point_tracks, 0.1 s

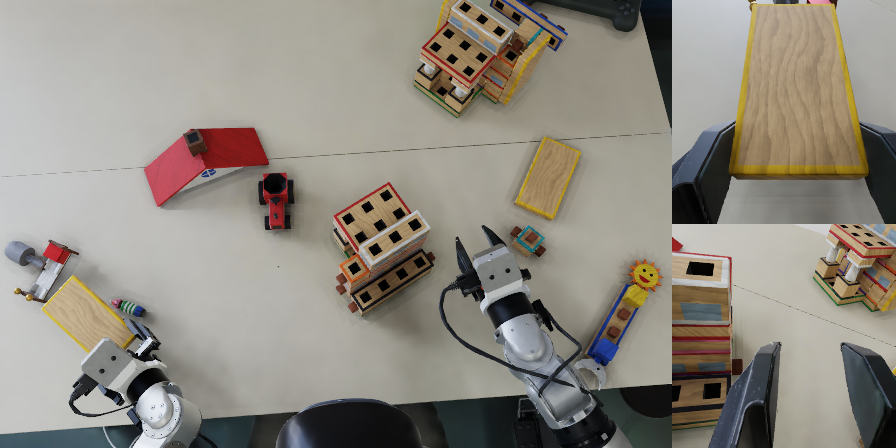R 186 20 854, -28 -78 56, 91 -40 -10, 34. L -313 165 883, -65 -43 63, 65 -74 17, 63. Camera 950, 0 -31 -95
0: (512.4, 315.0, 0.787)
1: (454.7, 246.9, 0.857)
2: (492.1, 230.8, 0.852)
10: (152.1, 393.0, 0.807)
11: (132.8, 319.0, 0.890)
12: (90.7, 365.1, 0.876)

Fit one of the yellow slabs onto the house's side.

0: (509.9, 319.0, 0.784)
1: (452.1, 249.9, 0.853)
2: (489.2, 231.6, 0.842)
10: (160.3, 385.5, 0.799)
11: (143.8, 307.7, 0.876)
12: (106.0, 342.6, 0.870)
